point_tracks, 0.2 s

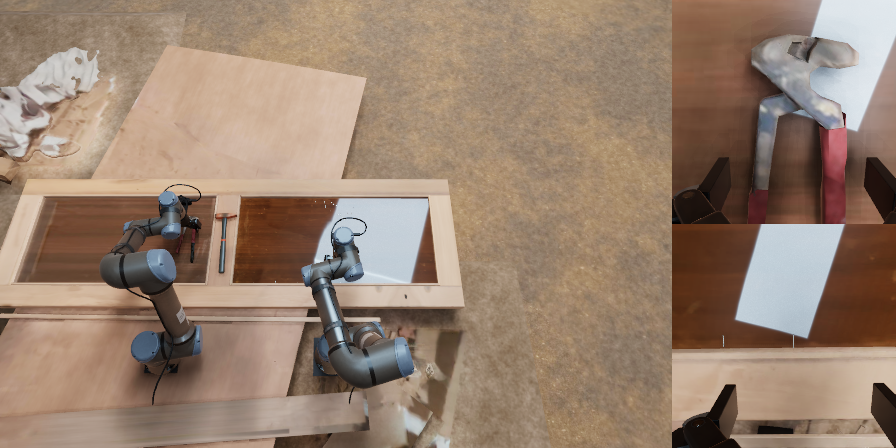R 24 184 1933, -1 45 89, 100 0 1, 87. L -707 33 2167, -1 45 89, 100 0 1, 87. Camera 1977, 1 -45 -89
0: (342.3, 256.2, 1.826)
1: (329.1, 267.1, 1.932)
2: (354.1, 267.2, 1.933)
10: (180.9, 219.6, 2.060)
11: (199.5, 231.0, 2.168)
12: (177.1, 231.0, 2.167)

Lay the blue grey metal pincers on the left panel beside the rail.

0: (342.3, 256.2, 1.826)
1: (329.1, 267.1, 1.932)
2: (354.2, 267.1, 1.933)
10: (180.5, 219.6, 2.058)
11: (199.3, 231.0, 2.166)
12: (176.7, 231.0, 2.165)
